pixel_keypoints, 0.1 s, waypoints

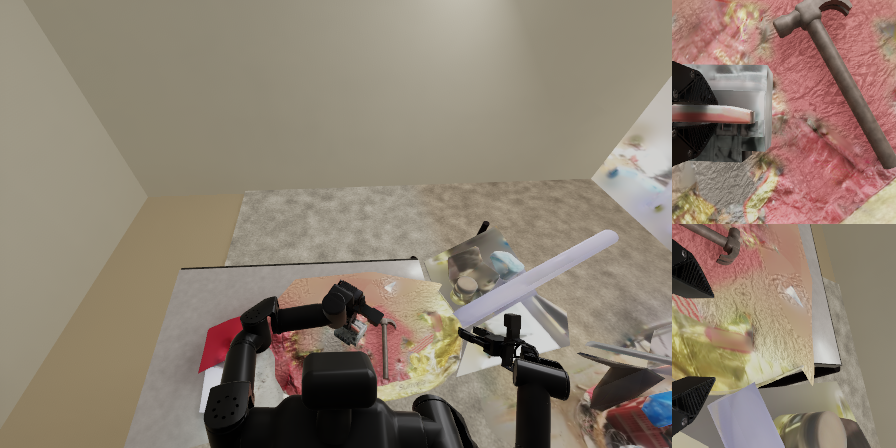R 511 415 1116, -34 -4 94, 93 10 35, 70. L 57 416 1179, 2 70 72, -57 59 -56, 15. Camera 1268, -1 -70 -72

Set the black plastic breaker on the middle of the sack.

R656678500621658501637657498 L518635525515658527518652519
